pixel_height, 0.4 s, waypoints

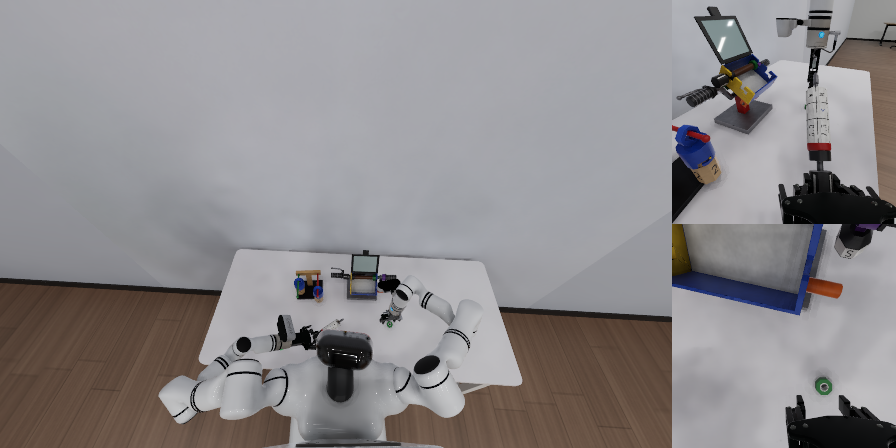R 239 1204 411, -5 100 0, 98 5 19, 47. L -83 1158 328, 75 59 28, 35 0 -94, 26. Camera 1281, 0 78 63, 100 0 0

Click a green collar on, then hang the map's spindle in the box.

R392320068500498494501 L316337122500500500474
